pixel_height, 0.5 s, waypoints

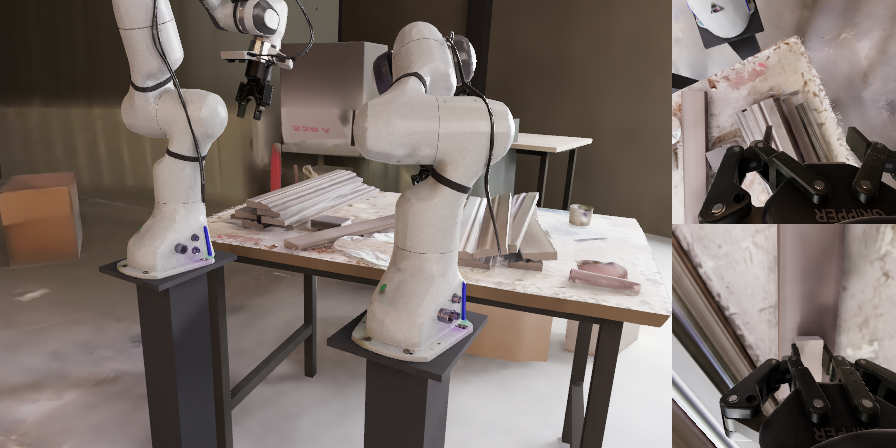R 287 386 1587, -8 99 -7, -64 0 77, 29. L -255 121 1539, -23 95 -19, -64 0 77, 88. Camera 425, 0 27 96, 100 -1 0

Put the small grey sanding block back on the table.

R377201072500510500471 L248119304
